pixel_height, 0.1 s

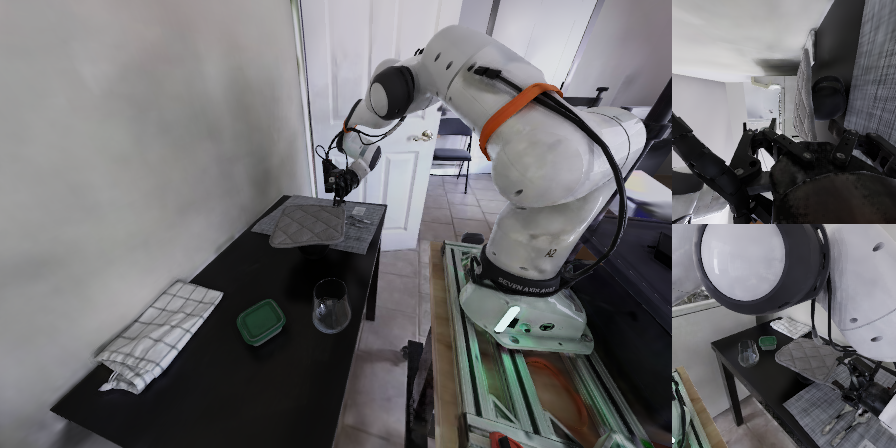R -38 346 693, -42 4 -91, 4 100 3, 87. Camera 481, -2 54 84, 100 4 0

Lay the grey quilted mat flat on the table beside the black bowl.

R326204130504501501496
